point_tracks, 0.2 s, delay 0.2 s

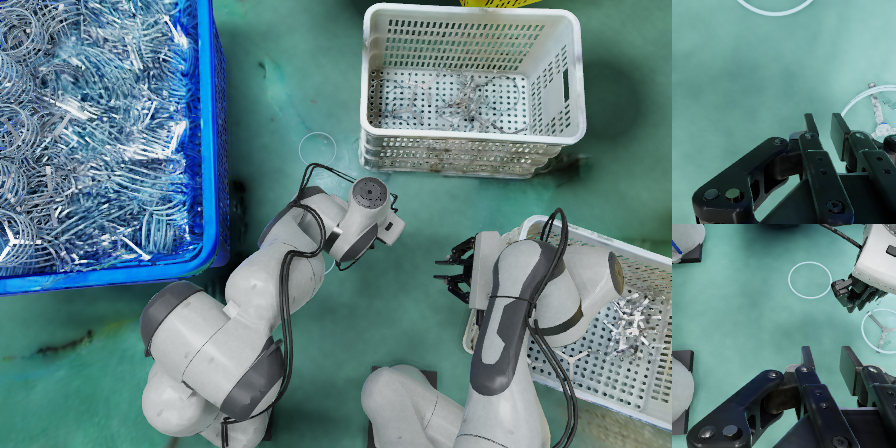R 223 98 1000, -62 6 78, 15 -97 20, 27. L 74 16 1248, 2 22 97, -13 -97 23, 18. Camera 1317, -2 -21 -98
0: (490.9, 271.0, 0.907)
1: (440.0, 281.1, 0.996)
2: (442.4, 259.4, 1.005)
10: (365.9, 219.6, 1.131)
11: (363.2, 223.3, 1.252)
12: (365.1, 237.1, 1.243)

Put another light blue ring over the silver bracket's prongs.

0: (490.9, 271.0, 0.907)
1: (440.0, 281.0, 0.996)
2: (442.3, 259.5, 1.005)
10: (339.7, 246.4, 1.124)
11: (336.9, 247.8, 1.245)
12: (343.8, 260.2, 1.238)
